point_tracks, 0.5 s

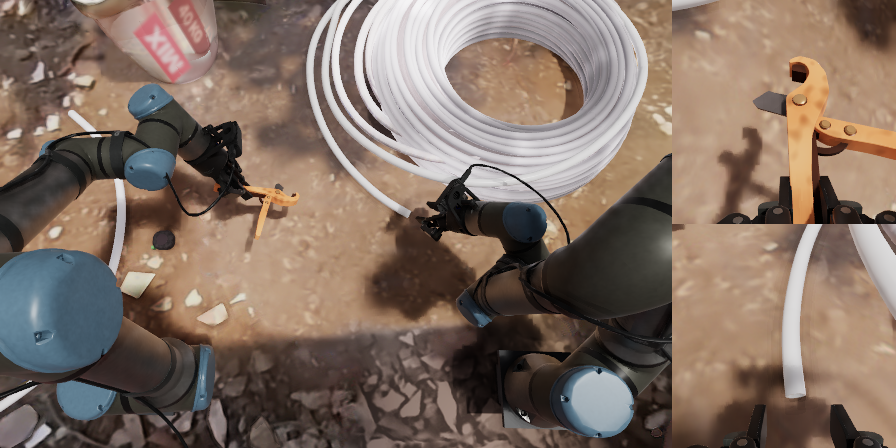R 230 -29 1071, -45 -10 89, 60 -77 21, 45. L -215 -78 1005, 44 48 76, 16 79 -59, 20. Camera 1155, -1 -27 -96
0: (459.5, 216.8, 0.965)
1: (419.0, 222.6, 1.064)
2: (433.1, 202.9, 1.078)
10: (213.1, 162.0, 0.914)
11: (246.6, 198.0, 0.993)
12: (246.0, 185.4, 1.017)

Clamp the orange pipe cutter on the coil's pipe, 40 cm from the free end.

0: (459.3, 216.7, 0.964)
1: (418.9, 222.7, 1.064)
2: (433.1, 202.8, 1.078)
10: (227.7, 128.1, 0.959)
11: (253.4, 149.5, 1.070)
12: (255.3, 141.9, 1.072)
